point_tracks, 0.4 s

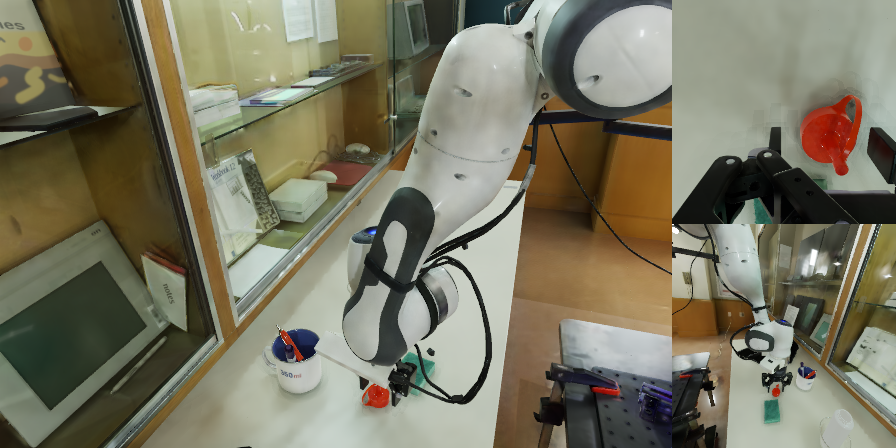R 83 316 813, 8 88 46, -80 -22 56, 65. Camera 674, -6 -89 -45
0: (377.9, 343.9, 0.757)
1: (399.9, 402.6, 0.789)
2: (361.1, 382.5, 0.837)

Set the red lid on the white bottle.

0: (377.7, 345.3, 0.762)
1: (398.9, 403.9, 0.794)
2: (359.8, 383.9, 0.840)
